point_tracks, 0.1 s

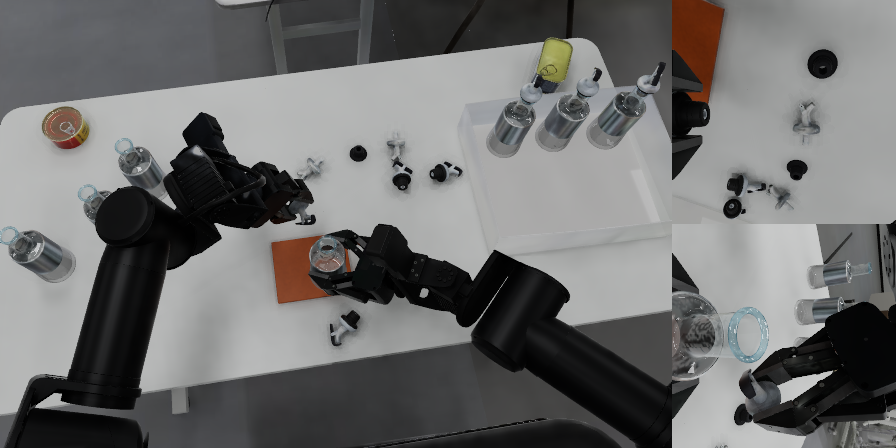R -18 55 835, -84 -17 52, 38 -86 34, 58. L -63 -32 837, 47 9 88, 71 -63 -32, 34. Camera 879, 0 -37 -93
0: (392.4, 275.1, 0.772)
1: (314.7, 280.8, 0.822)
2: (333.9, 237.1, 0.848)
10: (249.7, 193.2, 0.732)
11: (308.1, 192.7, 0.829)
12: (284.8, 214.5, 0.846)

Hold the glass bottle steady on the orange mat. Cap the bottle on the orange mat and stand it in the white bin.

0: (392.4, 275.2, 0.772)
1: (319.8, 269.1, 0.828)
2: (329.0, 248.2, 0.841)
10: (236.8, 203.3, 0.728)
11: (298.0, 203.8, 0.820)
12: (291.9, 214.2, 0.826)
